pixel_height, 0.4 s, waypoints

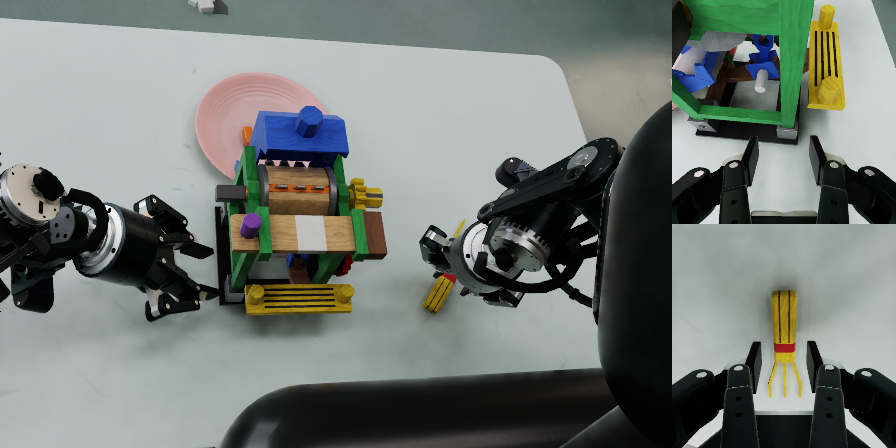R 379 802 380, 15 96 23, -85 1 53, 38. L 62 789 345, 72 68 15, 21 0 -98, 49. Camera 857, 23 85 47, 96 -27 0

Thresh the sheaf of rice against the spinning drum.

R454279055501501500501 L214281044500510504501
